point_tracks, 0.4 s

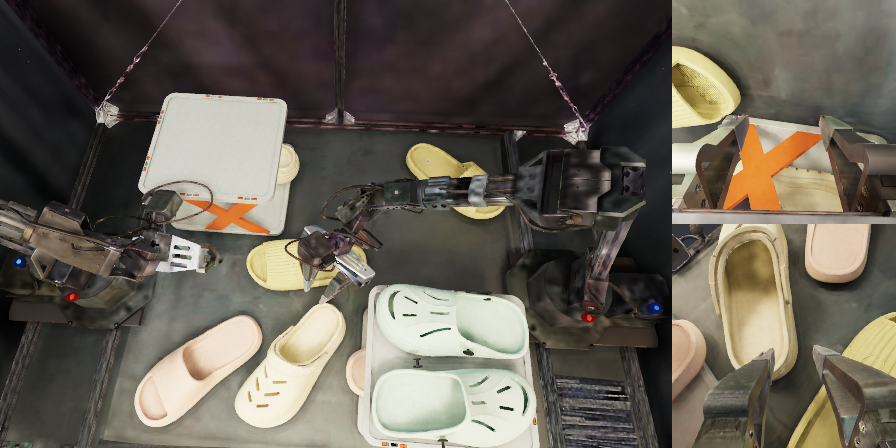R -39 131 772, -46 82 35, -73 -57 38, 33. L -272 67 818, 34 6 94, -94 -8 35, 62. Camera 850, 0 -40 -91
0: (344.9, 242.1, 0.730)
1: (325.6, 301.8, 0.761)
2: (305.7, 284.0, 0.782)
10: (155.9, 258.3, 0.706)
11: (184.6, 255.1, 0.833)
12: (218.0, 259.3, 0.804)

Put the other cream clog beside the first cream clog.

0: (345.2, 244.6, 0.731)
1: (326.8, 304.7, 0.761)
2: (306.5, 286.9, 0.782)
